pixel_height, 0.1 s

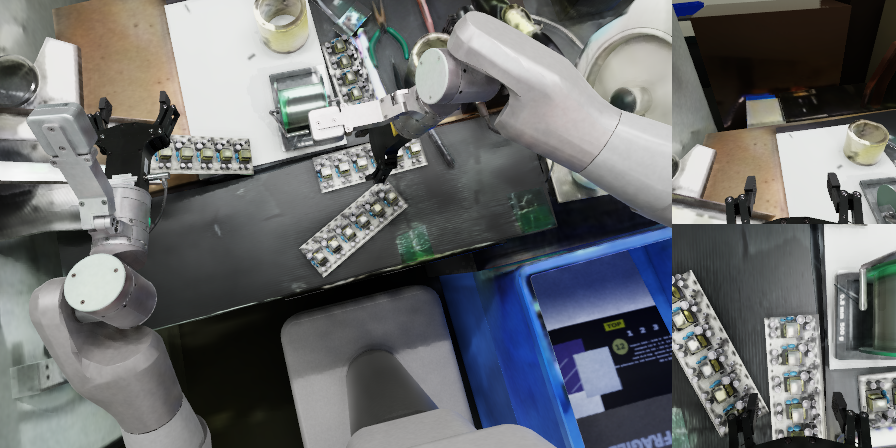R 51 701 223, -36 93 -7, -22 -1 98, 70. L -267 537 236, -12 29 95, 99 1 12, 70. Camera 773, 0 99 15, 100 0 0

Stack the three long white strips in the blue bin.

R364154070500494498500
